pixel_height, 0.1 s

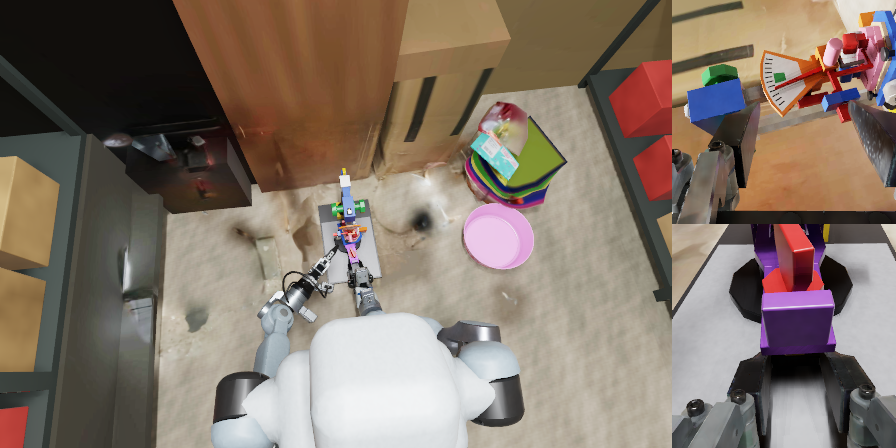R 42 1467 381, -22 46 86, 97 1 24, 30. L -24 1292 373, 59 13 80, -25 97 3, 55. Camera 1493, -1 94 34, 100 1 0

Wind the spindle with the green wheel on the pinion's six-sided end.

R352259029500500500485 L335249201500500500501
